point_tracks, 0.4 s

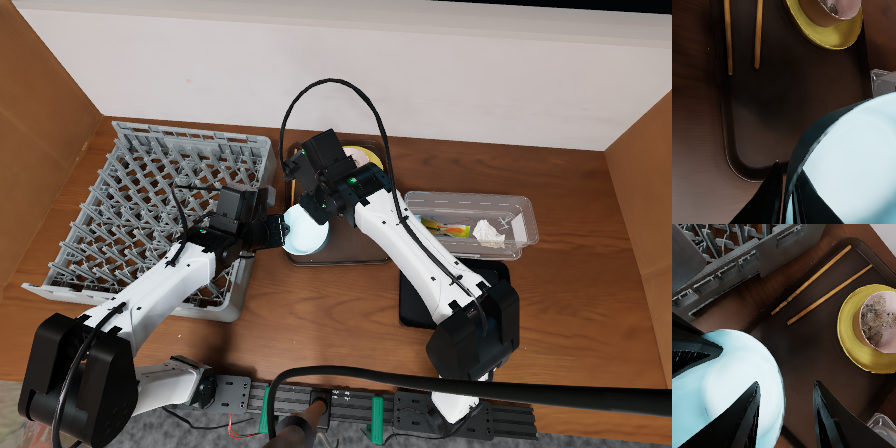R -42 -52 728, -32 0 95, 68 -70 22, 32. L -117 12 787, 44 -8 89, 88 -13 -45, 6. Camera 849, 1 -46 -89
0: (333.7, 194.8, 0.614)
1: (307.5, 207.7, 0.722)
2: (324.4, 190.9, 0.734)
10: (249.9, 235.2, 0.680)
11: (289.5, 228.6, 0.781)
12: (280.3, 230.0, 0.793)

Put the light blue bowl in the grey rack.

0: (324.4, 181.6, 0.578)
1: (301.3, 197.7, 0.689)
2: (322.6, 184.1, 0.701)
10: (242.0, 230.3, 0.675)
11: (281.0, 225.1, 0.779)
12: (273.8, 226.2, 0.788)
